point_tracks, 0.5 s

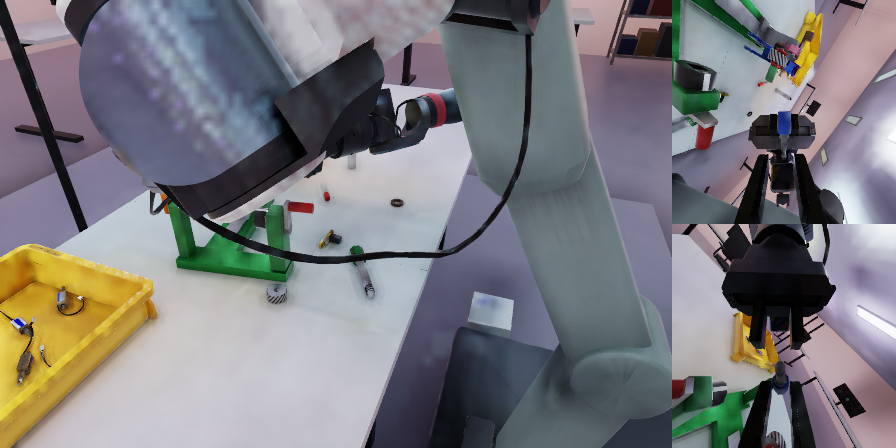R -114 -126 765, -82 30 -50, -33 -94 -2, 16. L -101 -125 713, 24 -12 96, -35 -94 -3, 23. Camera 538, -1 -84 -54
0: (327.4, 136.4, 0.824)
1: (273.0, 160.2, 0.765)
2: (266.1, 140.6, 0.764)
10: (238.7, 141.7, 0.597)
11: (268.0, 132.9, 0.712)
12: (277.6, 158.4, 0.713)

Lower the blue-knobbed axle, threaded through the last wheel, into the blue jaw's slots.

0: (327.4, 136.4, 0.824)
1: (271.5, 155.9, 0.765)
2: (267.6, 144.9, 0.764)
10: (243.0, 142.8, 0.627)
11: (273.7, 133.1, 0.740)
12: (282.7, 157.4, 0.742)
